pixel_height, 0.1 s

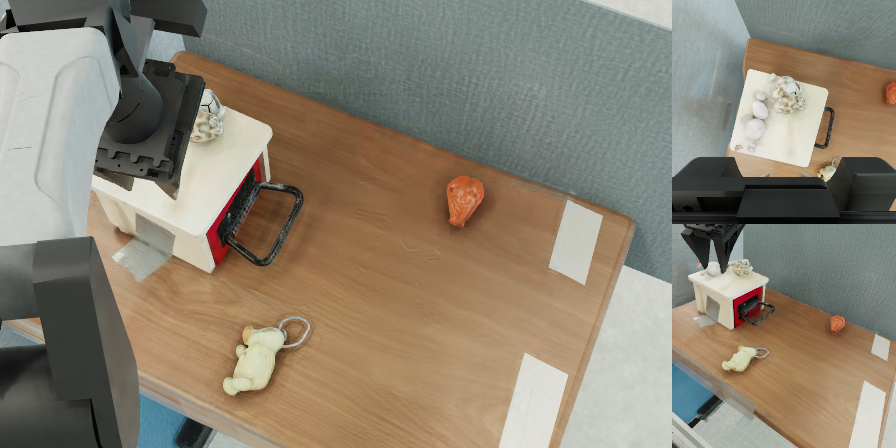R -174 687 406, 9 95 29, 97 -2 -23, 42. Camera 846, 0 88 47, 100 0 0

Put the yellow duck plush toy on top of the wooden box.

R188259136502500501499
